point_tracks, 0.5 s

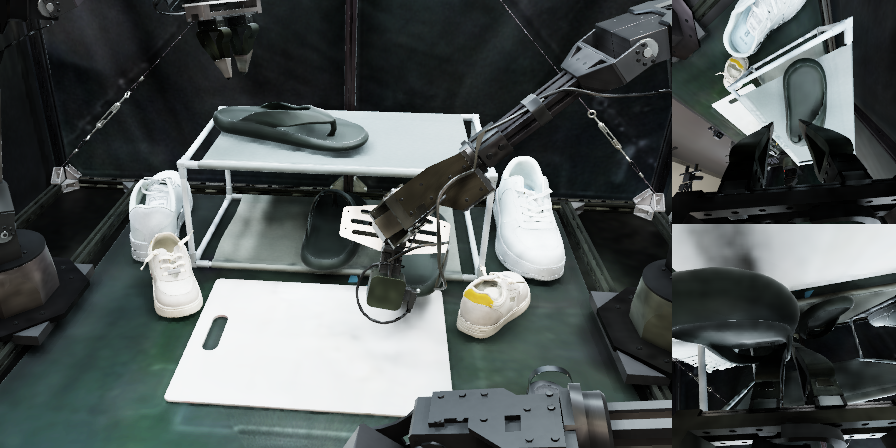R 79 24 996, -2 20 98, -99 -16 1, 6. L -164 -249 1044, 10 94 33, 48 -34 81, 38. Camera 582, 1 -88 -48
0: (396.1, 224.0, 0.878)
1: (395.6, 240.8, 0.995)
2: (378.9, 238.2, 0.996)
10: (223.0, -7.7, 1.005)
11: (245.6, 68.0, 1.068)
12: (223.8, 73.2, 1.021)

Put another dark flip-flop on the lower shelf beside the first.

0: (400.4, 210.8, 0.955)
1: (398.6, 226.0, 1.073)
2: (386.7, 224.4, 1.073)
10: (223.1, -7.7, 1.005)
11: (245.7, 68.0, 1.068)
12: (223.9, 73.3, 1.021)
